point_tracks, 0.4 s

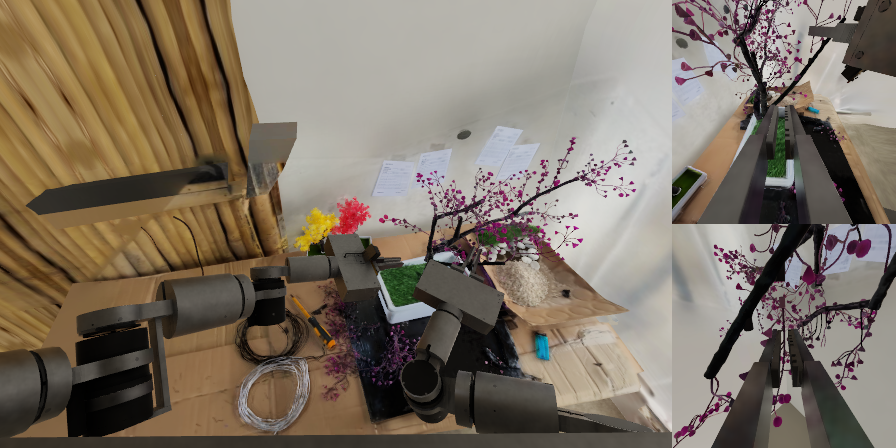R 292 62 672, 53 -66 53, -84 -41 35, 6. L 136 87 722, 93 -2 37, 27 70 -66, 6. Base. Camera 911, -1 -68 -73
0: (455.7, 298.1, 0.609)
1: (481.3, 256.1, 0.668)
2: (468.8, 250.6, 0.677)
10: (347.5, 266.1, 0.678)
11: (398.7, 267.0, 0.713)
12: (394.1, 258.1, 0.730)
base: (0.000, 0.000, 0.000)

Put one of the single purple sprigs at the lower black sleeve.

0: (455.6, 298.6, 0.611)
1: (479.6, 256.1, 0.670)
2: (470.2, 251.9, 0.677)
10: (347.5, 266.0, 0.678)
11: (398.6, 267.0, 0.713)
12: (394.0, 258.1, 0.730)
